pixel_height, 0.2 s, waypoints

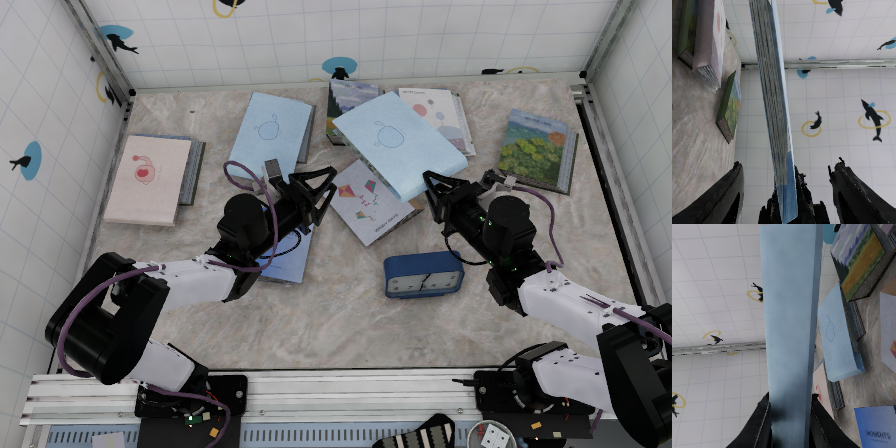R 126 744 498, -55 9 83, 2 100 -9, 17. L -51 740 499, 74 2 67, 2 -100 0, 47. Camera 943, -5 87 49, 100 5 0

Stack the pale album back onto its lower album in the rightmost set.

R476173187492538500483 L317189201498499499501
